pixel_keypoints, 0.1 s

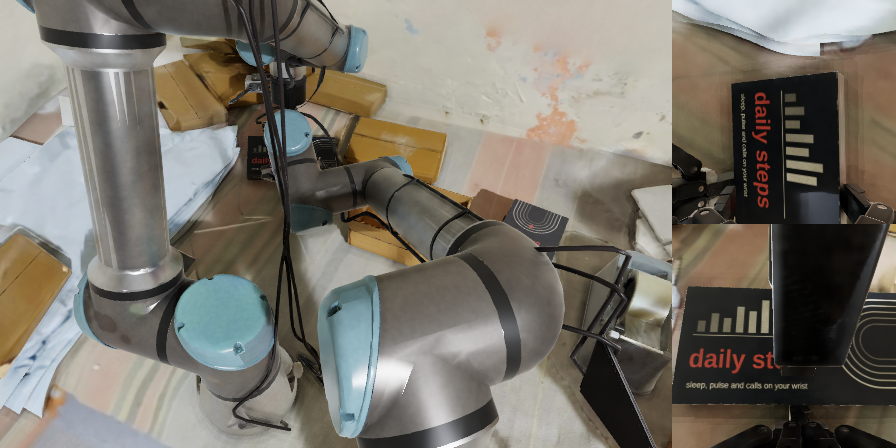R -98 -97 1011, -7 16 98, 100 -2 7, 1. L -104 -172 1033, -3 80 60, -7 -60 80, 88. Camera 702, 0 -68 -73

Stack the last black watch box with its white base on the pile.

R456415495454437496460437496 L453311482455374481455405484
